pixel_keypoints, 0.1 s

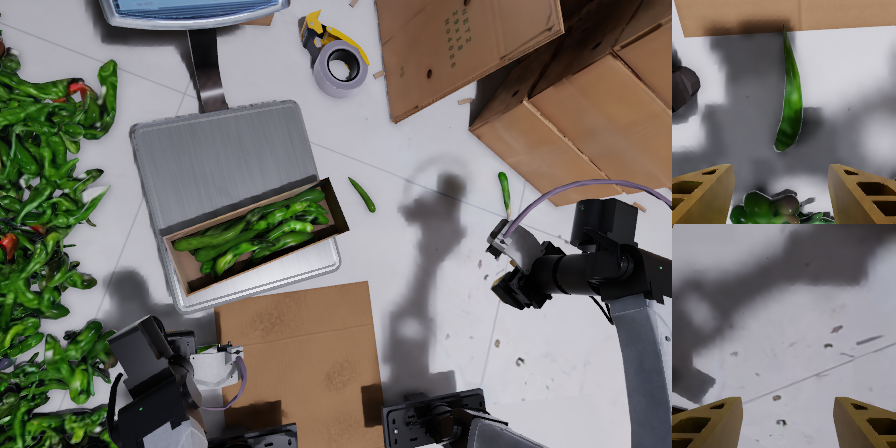R 298 87 716, -25 11 96, 67 -70 26, 44. L -263 226 691, -28 6 96, 6 100 -5, 48. Camera 851, 25 -11 -96

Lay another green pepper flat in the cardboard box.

R724575500659597499682553501 L338739520347745514347679520
